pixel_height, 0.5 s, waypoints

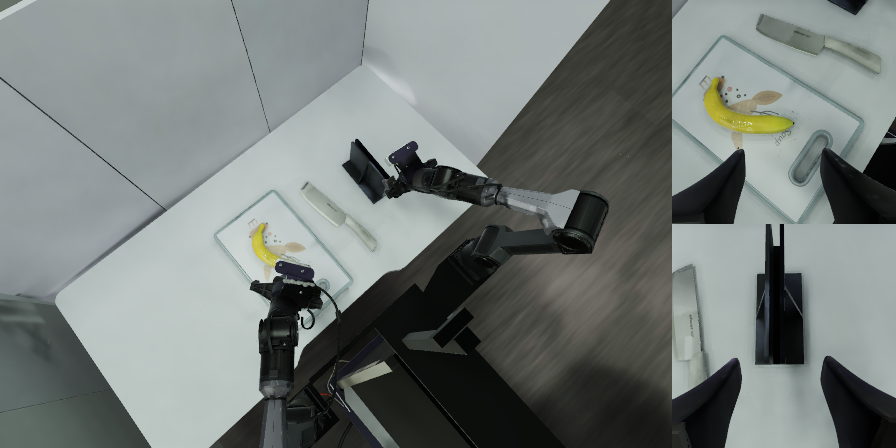R 163 937 414, -33 84 43, 80 1 61, 57. L -88 891 133, -1 83 55, 96 16 -22, 55. Camera 1095, 0 96 29, 100 0 0

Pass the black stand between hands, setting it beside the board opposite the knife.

R396178156500499499499 L296278220508500500501
